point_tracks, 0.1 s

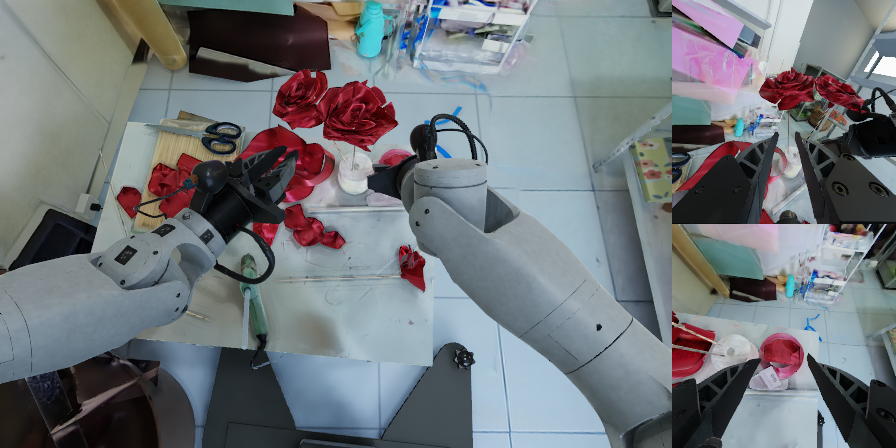R 117 -95 723, -4 -29 96, 100 -5 3, 68. L -73 -103 627, 59 -67 45, 79 38 -48, 27. Camera 734, 1 -32 -95
0: (421.9, 181.3, 0.608)
1: (379.5, 168.8, 0.722)
2: (431.3, 166.3, 0.724)
10: (227.9, 207.0, 0.573)
11: (298.0, 158.1, 0.616)
12: (273.9, 148.4, 0.638)

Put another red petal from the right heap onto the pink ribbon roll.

0: (422.6, 181.9, 0.605)
1: (379.5, 169.3, 0.719)
2: (431.9, 166.7, 0.721)
10: (227.9, 207.0, 0.573)
11: (298.1, 158.2, 0.616)
12: (273.8, 148.4, 0.639)
